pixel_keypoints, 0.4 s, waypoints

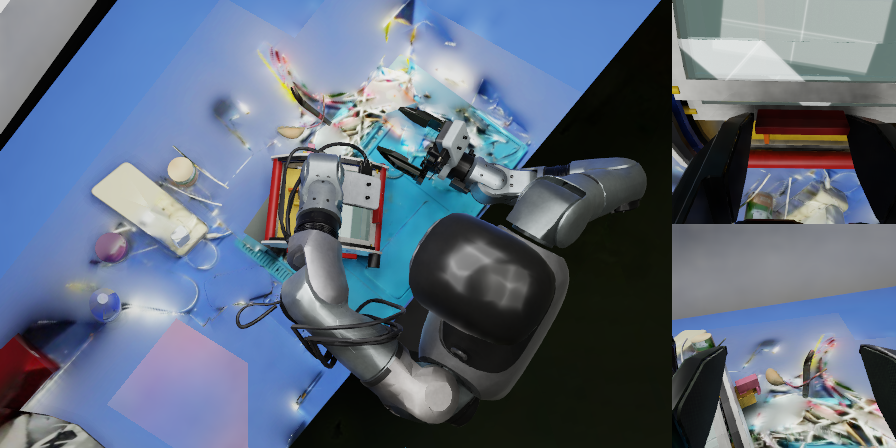R 92 -147 1105, -87 -49 3, 47 -81 34, 72. L -30 -39 1127, -6 18 98, -10 98 -18, 50. Camera 1206, 0 -18 -98

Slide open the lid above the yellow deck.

R624417500544397499571327501 L486436500480505498486421502
